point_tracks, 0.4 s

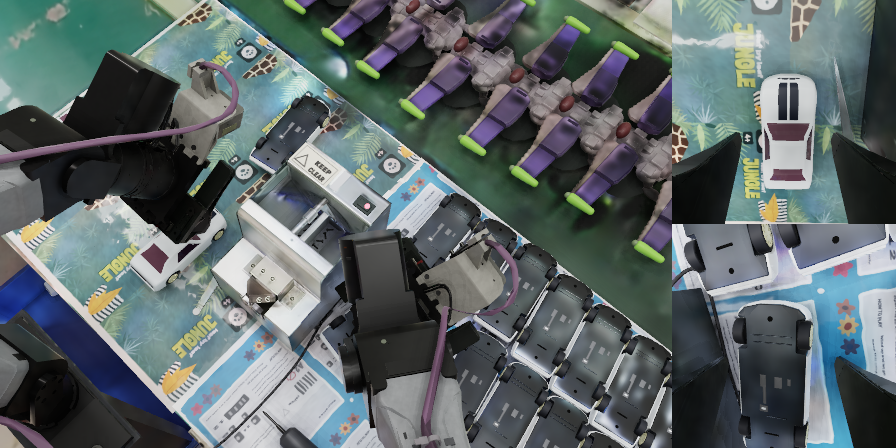R 65 107 741, 28 -11 95, 58 81 -7, 82. L -181 -23 744, 32 3 95, 74 62 -27, 68. Camera 758, 0 -40 -92
0: (367.5, 343.6, 0.627)
1: (366.0, 278.8, 0.745)
2: (415.8, 349.0, 0.737)
10: (119.2, 197.6, 0.630)
11: (209.6, 227.2, 0.732)
12: (160.2, 182.4, 0.755)

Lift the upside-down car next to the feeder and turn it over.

0: (367.6, 343.5, 0.627)
1: (376.9, 294.1, 0.743)
2: (404.8, 333.3, 0.739)
10: (119.1, 197.6, 0.630)
11: (209.6, 227.3, 0.732)
12: (159.9, 182.2, 0.755)
